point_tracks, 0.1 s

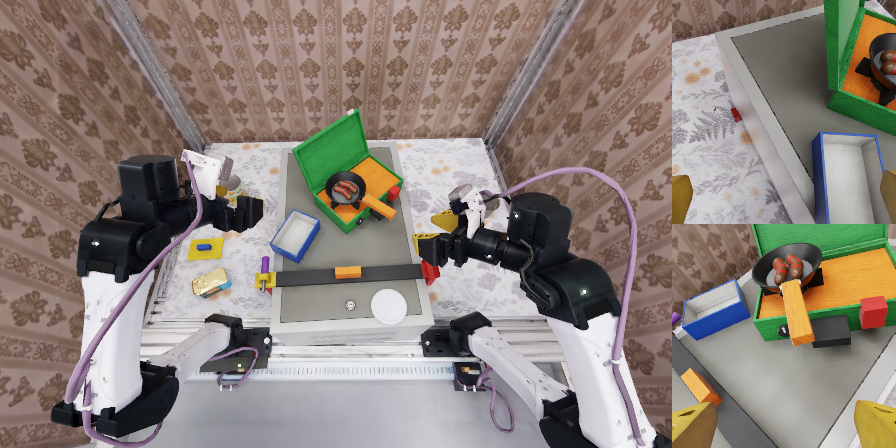R 179 10 561, -70 -24 67, 69 -48 54, 69. L -196 -55 586, 44 -31 84, 89 28 -36, 93. Camera 845, -3 -50 -87
0: (492.7, 247.4, 0.480)
1: (415.2, 241.0, 0.537)
2: (438.5, 218.7, 0.585)
10: (188.9, 213.5, 0.485)
11: (262.0, 204.4, 0.565)
12: (219.6, 190.7, 0.606)

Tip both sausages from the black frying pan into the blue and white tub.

0: (481.7, 241.6, 0.500)
1: (409.2, 232.7, 0.558)
2: (431.0, 208.8, 0.594)
10: (180.9, 214.0, 0.497)
11: (251.3, 209.6, 0.588)
12: (208.1, 197.5, 0.623)
